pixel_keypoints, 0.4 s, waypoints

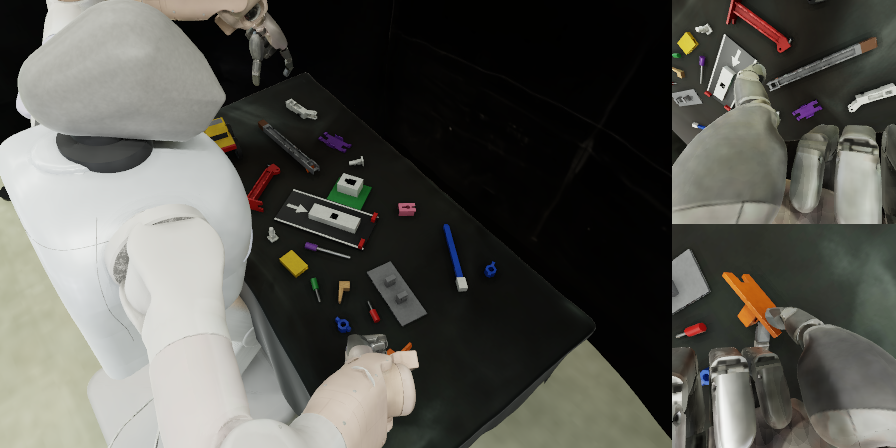R 109 289 912, 66 14 73, 65 38 -66, 3, tips -38 -91 192, -38 -99 191, -22 -78 97, -3 -80 91, 16 -85 80. L -183 -387 1175, -28 71 65, 55 -44 71, 98, tips -59 44 196, -61 160 195, -25 78 97, -3 80 93, 15 86 83. Camera 950, -1 -61 -79

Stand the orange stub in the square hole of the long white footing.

R523658549550622547557625553i500500500 L439210500445272500415285500
